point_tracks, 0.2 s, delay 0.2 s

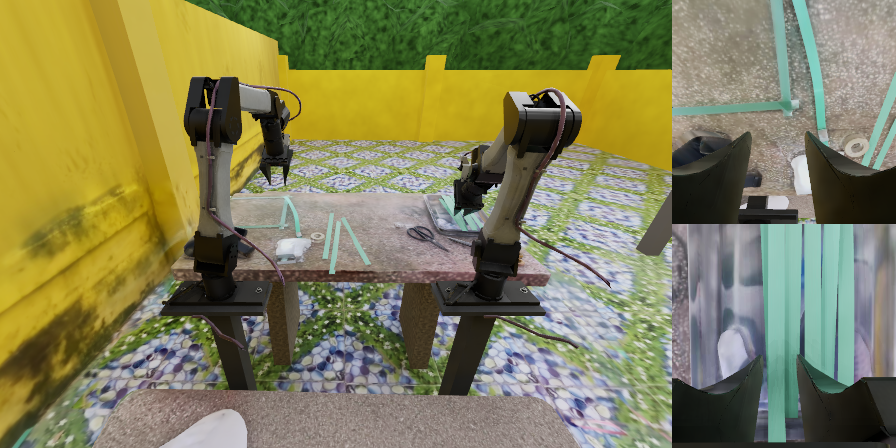R 422 -42 954, 7 24 97, 99 5 -9, 29. L -194 -144 934, -1 67 74, 100 1 0, 46. Camera 469, 0 -88 -48
0: (474.2, 200.1, 0.838)
1: (452.5, 211.2, 0.956)
2: (467.3, 211.9, 0.952)
10: (271.8, 149.3, 0.845)
11: (287.6, 180.8, 0.934)
12: (267.8, 180.5, 0.934)

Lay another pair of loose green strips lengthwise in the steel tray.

0: (474.8, 199.4, 0.840)
1: (453.4, 210.3, 0.959)
2: (468.3, 211.0, 0.954)
10: (271.8, 149.3, 0.845)
11: (287.7, 180.8, 0.934)
12: (267.9, 180.5, 0.934)
